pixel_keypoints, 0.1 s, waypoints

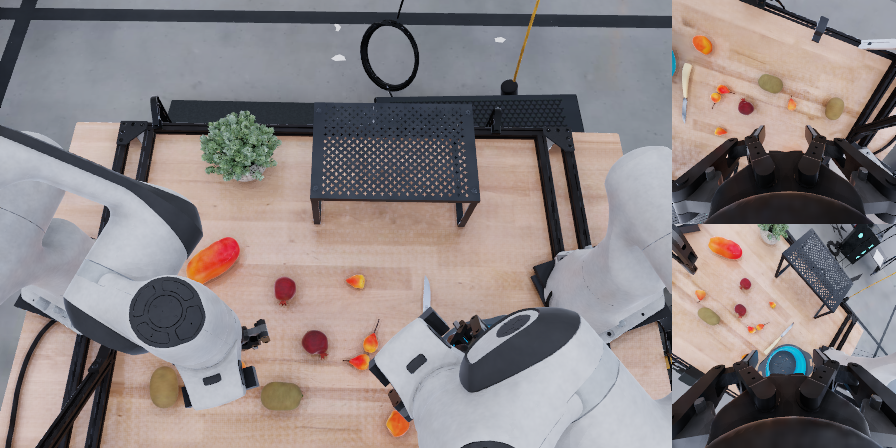R 129 167 707, 6 -5 100, 73 -68 -8, 85. L -162 192 832, 1 33 94, -96 28 -9, 64. Camera 1027, -1 -39 -92

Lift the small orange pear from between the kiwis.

R596813511561759516606674483 L386696585379728569416686579
